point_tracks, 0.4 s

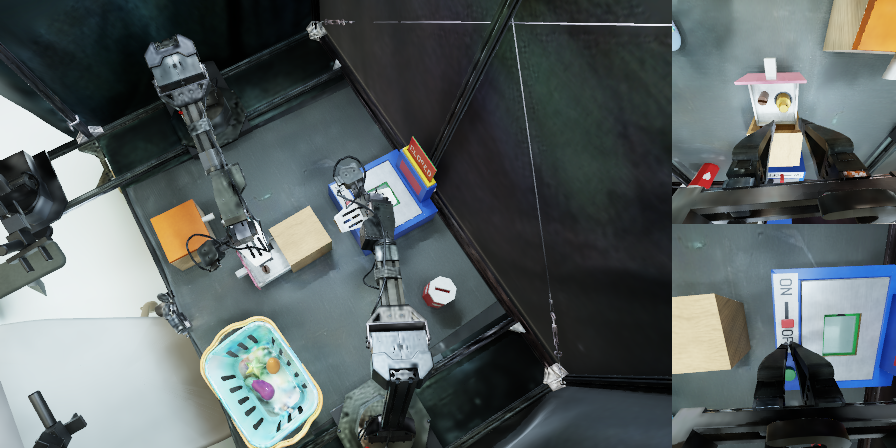R 53 -26 1162, -18 -1 98, 87 -46 15, 0. L -186 53 1112, 1 31 95, -56 -78 26, 35. Camera 1193, 0 -30 -95
0: (368.6, 212.8, 1.044)
1: (353.6, 215.5, 1.160)
2: (360.4, 211.9, 1.163)
10: (250.4, 231.4, 0.998)
11: (254.0, 236.9, 1.120)
12: (265.7, 254.9, 1.105)

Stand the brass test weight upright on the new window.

10: (251.2, 233.8, 0.998)
11: (254.0, 238.6, 1.120)
12: (265.7, 257.1, 1.106)
